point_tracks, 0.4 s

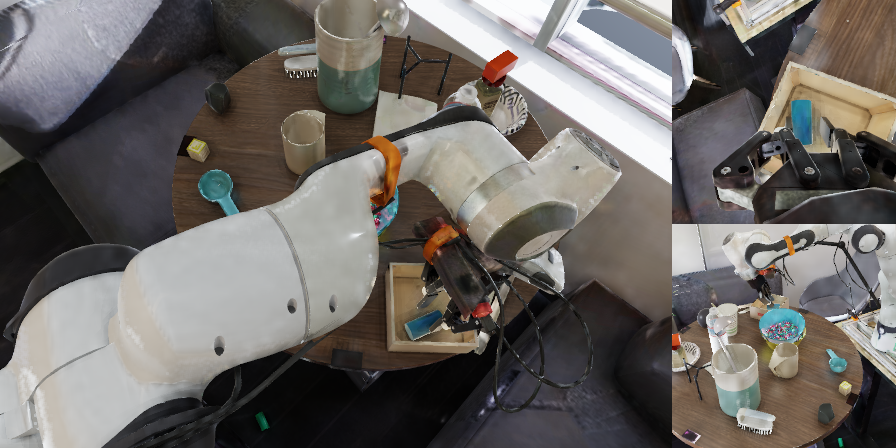R 150 143 690, -36 65 67, -38 -76 53, 39. Camera 733, 1 -44 -90
0: (474.4, 270.5, 0.610)
1: (440.5, 331.0, 0.675)
2: (422.0, 298.8, 0.706)

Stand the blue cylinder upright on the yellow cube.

0: (467.4, 277.6, 0.631)
1: (435.9, 335.3, 0.696)
2: (418.1, 303.6, 0.728)
